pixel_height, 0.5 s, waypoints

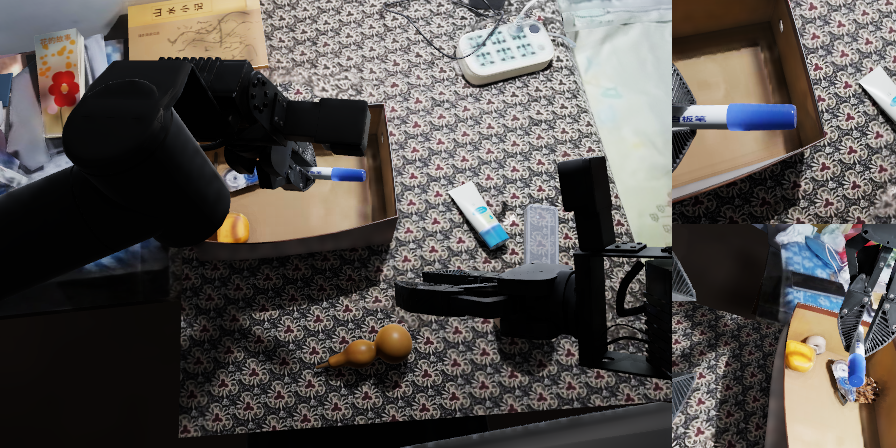R 91 570 116, -72 66 21, 68 64 34, 48. L -41 625 276, 28 95 12, -14 17 -98, 15. Camera 842, 0 95 31, 100 0 0

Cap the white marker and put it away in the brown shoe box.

R421286273500500500501 L313166164490502525485
